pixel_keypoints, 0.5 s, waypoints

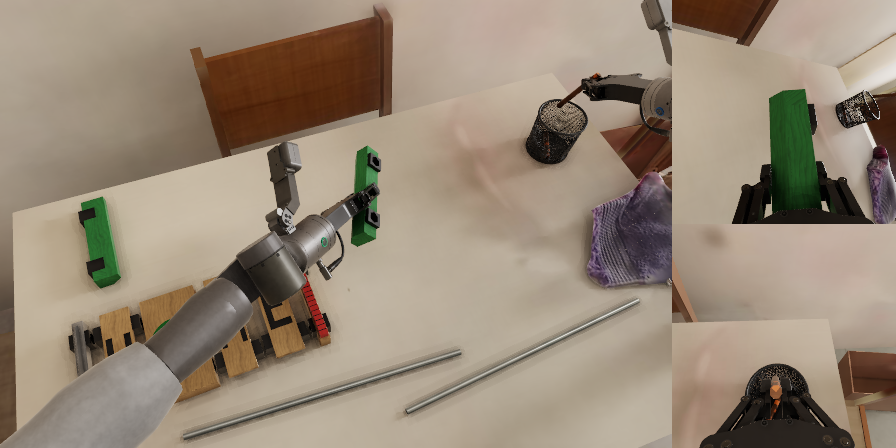R 429 -239 877, -27 -36 89, 94 -28 17, 9. L 42 -48 848, 48 -42 77, 70 -34 -63, 40. Camera 811, 0 -53 -85

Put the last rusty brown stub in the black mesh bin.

R797331543739316539749312537 L489503500530453515522460485
